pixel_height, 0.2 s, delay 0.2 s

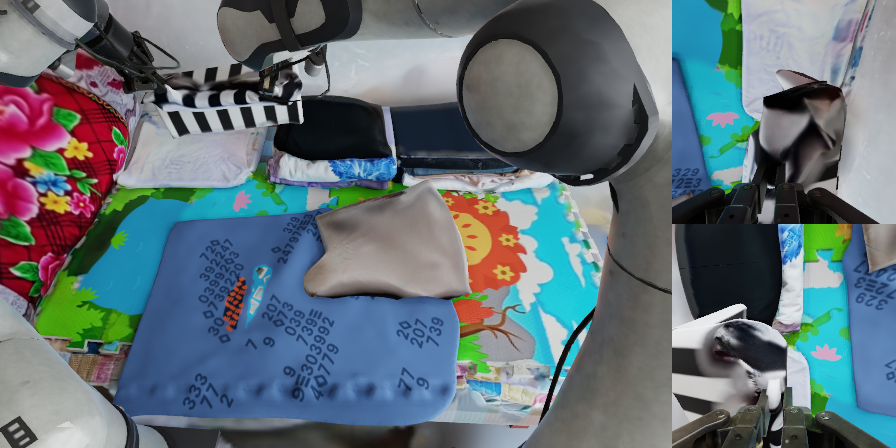R -131 446 769, -19 92 35, -6 34 -94, 14. L -352 450 791, 28 85 44, -12 -42 90, 12. Camera 772, 0 74 68, 100 -1 0

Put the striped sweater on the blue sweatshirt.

R263085334501504497486 L154077334503500496488
